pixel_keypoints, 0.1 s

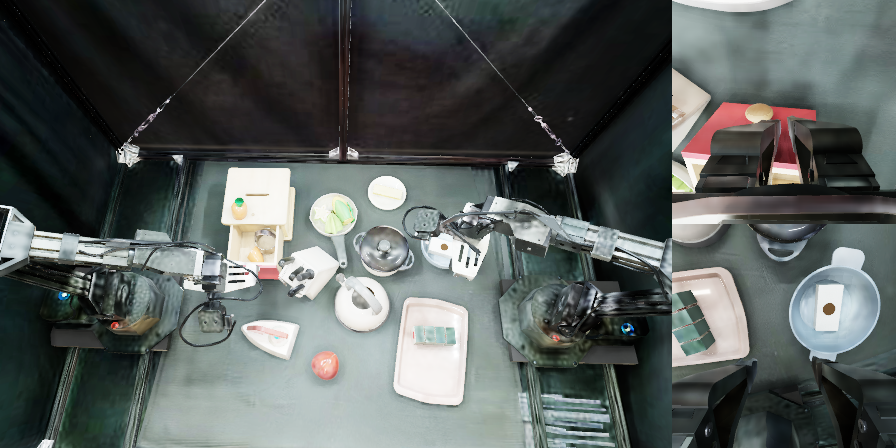R 266 73 916, 2 41 91, 31 -87 38, 47. L -216 124 961, 13 28 95, -99 6 12, 5. Camera 1015, -1 -40 -91

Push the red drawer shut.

R639519498620574497626528500 L383571518397586516405586517
